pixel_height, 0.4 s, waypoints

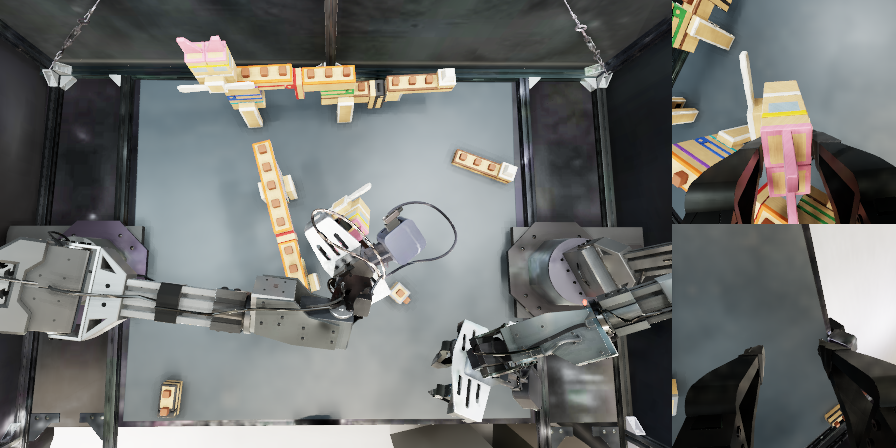R 188 732 -188, -26 87 -42, -30 -48 -82, 41. L 31 652 66, 13 79 59, 61 40 -68, 31. Camera 850, 2 99 11, 100 -2 0

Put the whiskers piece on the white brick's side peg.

R436379119500500500501 L340199250481471480469
